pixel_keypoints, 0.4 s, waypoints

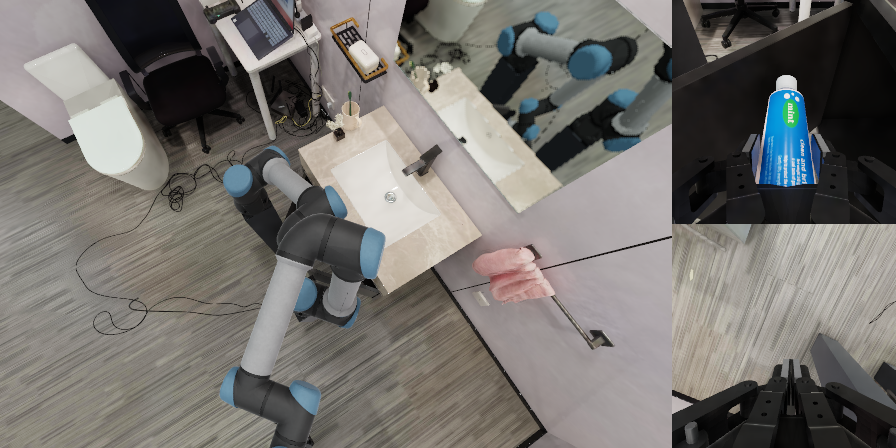R -115 588 911, 0 30 95, -81 -56 17, 1. L -137 -20 1621, -37 -48 80, 88 -46 14, 43. Camera 1848, 0 -30 -96

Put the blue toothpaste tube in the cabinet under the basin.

R455820500463800501459795499 L490509620491491613484493617
